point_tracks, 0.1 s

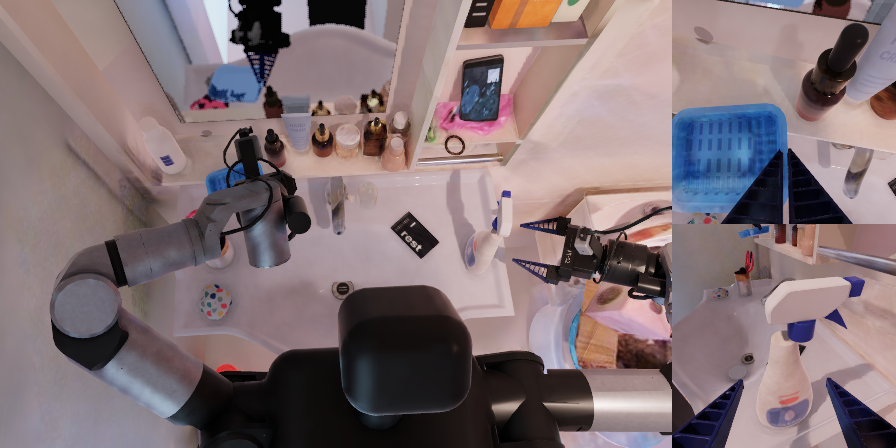R 399 41 1084, -91 -20 35, 32 -90 31, 80. L -147 -88 1019, -14 -35 93, 97 -24 6, 6. Camera 1214, 0 -34 -94
0: (581.3, 255.4, 1.042)
1: (516.1, 264.2, 1.069)
2: (525.6, 222.1, 1.100)
10: (264.2, 198.4, 0.908)
11: (270.0, 178.9, 1.020)
12: (257.4, 182.0, 1.019)

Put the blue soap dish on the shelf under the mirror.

0: (581.2, 255.6, 1.042)
1: (516.1, 264.3, 1.069)
2: (525.6, 222.3, 1.100)
10: (252.3, 182.8, 0.917)
11: (258.8, 168.1, 1.031)
12: (249.0, 169.2, 1.029)
